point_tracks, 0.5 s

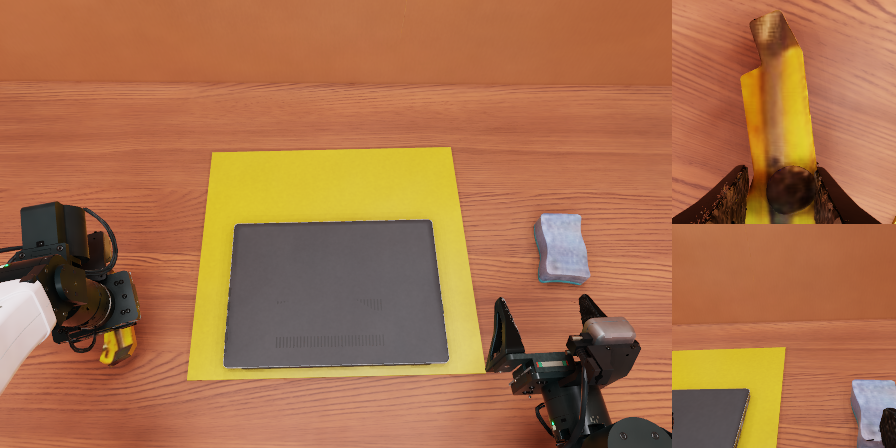R 241 97 588, -7 -84 54, 99 -2 10, 96. L -313 124 719, -10 25 96, 95 -28 17, 34. Camera 753, -1 -47 -88
0: (579.1, 416.9, 0.524)
1: (496.3, 310.3, 0.582)
2: (592.1, 306.3, 0.594)
10: (81.5, 303.4, 0.603)
11: (133.5, 306.4, 0.723)
12: (94.1, 318.3, 0.714)

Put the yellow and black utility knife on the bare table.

0: (579.3, 416.9, 0.523)
1: (496.5, 310.2, 0.582)
2: (592.3, 306.1, 0.593)
10: (54.8, 309.3, 0.636)
11: (111.9, 314.1, 0.753)
12: (81.4, 317.1, 0.751)
